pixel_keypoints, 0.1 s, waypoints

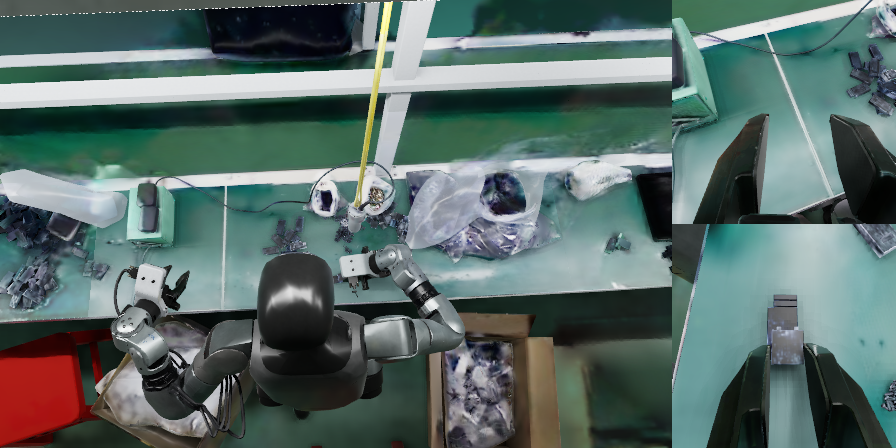R 24 129 1162, -66 33 68, -16 -94 29, 17. L -336 103 985, 26 -57 78, 95 29 -11, 35. Camera 1170, 1 -30 -96

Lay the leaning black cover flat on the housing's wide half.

R544559500510586501508570499 L310632500354577500332566500
